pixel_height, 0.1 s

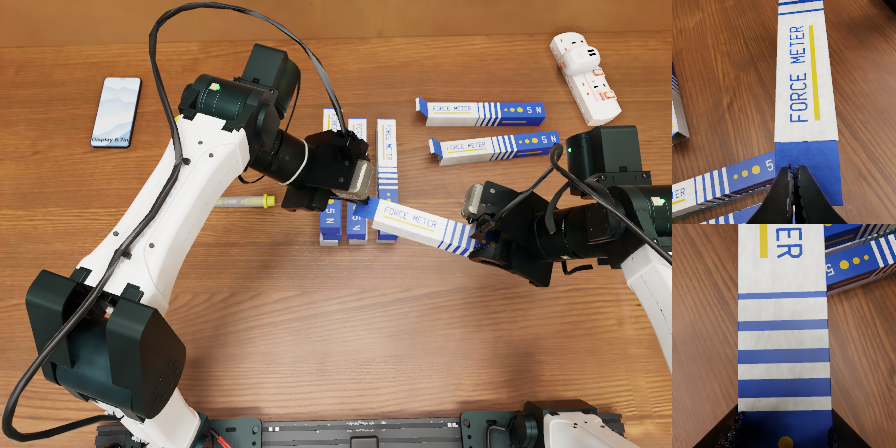R 188 610 186, -49 86 16, 31 0 95, 32. L 22 584 246, 76 63 -16, -30 13 -94, 3. Camera 801, -1 94 34, 100 1 0

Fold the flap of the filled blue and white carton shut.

R483245191500500500498 L362205198496499501499
